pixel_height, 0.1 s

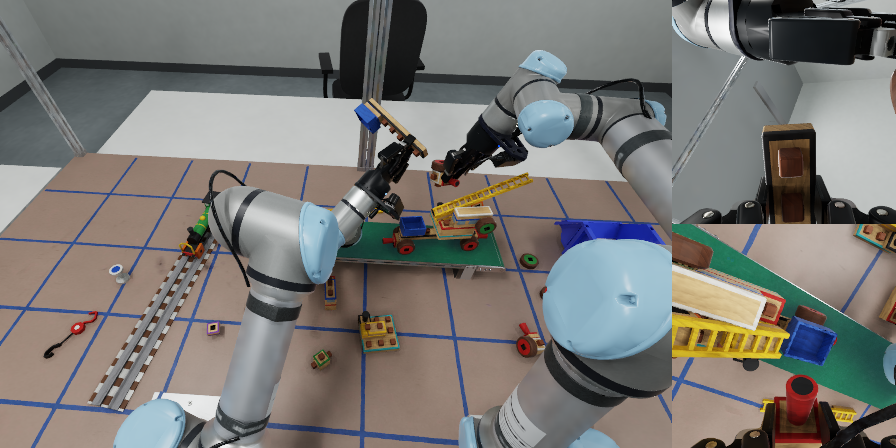R 298 570 682, -32 94 9, -86 -25 -45, 31. L 189 492 714, 65 -51 56, 35 86 38, 32. Camera 897, 1 74 67, 100 -1 0

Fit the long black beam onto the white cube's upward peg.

R468158399540488473469 L411144405500500500468
